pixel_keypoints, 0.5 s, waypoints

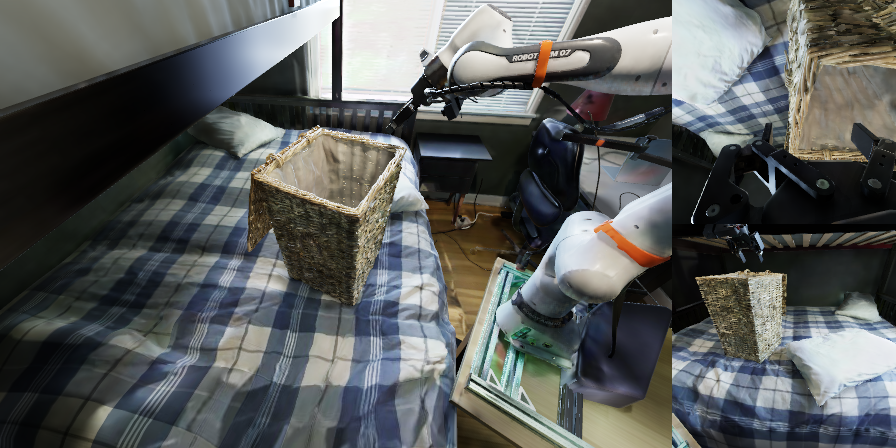R 173 -300 822, -50 42 76, -46 62 -64, 84. Camera 906, 0 -73 -68

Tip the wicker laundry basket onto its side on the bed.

R581306505558342504546360504
